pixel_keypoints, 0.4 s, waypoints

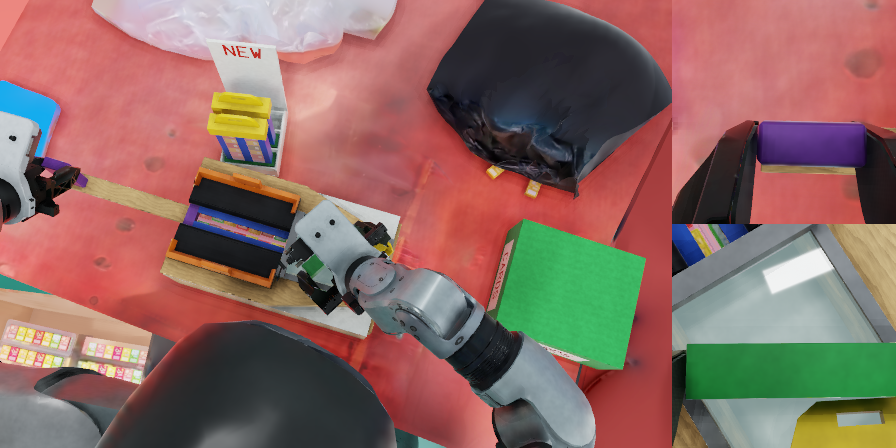R -6 35 689, -36 -21 91, 75 -64 15, 80. L -347 -70 698, 17 -40 90, 96 29 -5, 34. Camera 788, 0 -25 -97

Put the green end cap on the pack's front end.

R534588505465580505521509503 L158470500242424500210410500
